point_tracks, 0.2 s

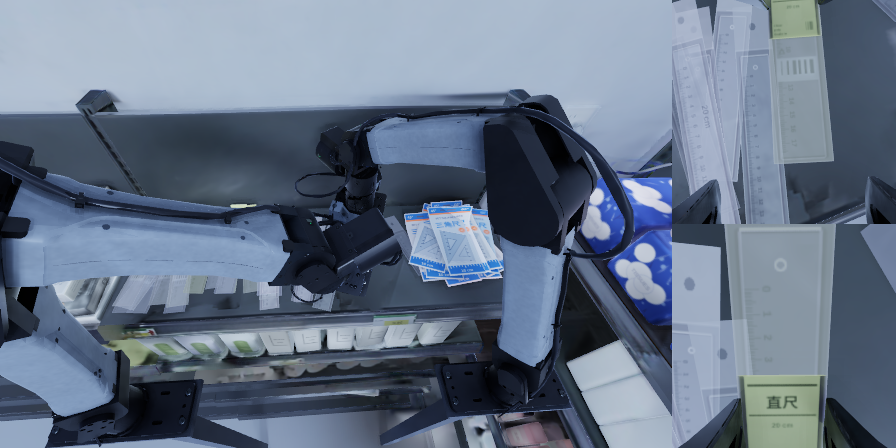R 51 2 663, 3 53 85, 97 20 -16, 40. L 7 79 546, 12 11 99, 96 25 -15, 73. Camera 573, 3 -64 -77
0: (360.3, 192.3, 0.561)
1: (345.5, 222.1, 0.668)
2: (371.3, 227.3, 0.658)
10: (330.5, 268.7, 0.427)
11: (363.6, 272.8, 0.539)
12: (316.2, 259.5, 0.552)

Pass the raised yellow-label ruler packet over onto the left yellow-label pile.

0: (360.7, 185.3, 0.540)
1: (346.8, 216.9, 0.647)
2: (370.2, 222.2, 0.638)
10: (330.5, 268.3, 0.427)
11: (363.8, 272.2, 0.538)
12: (316.1, 259.2, 0.552)
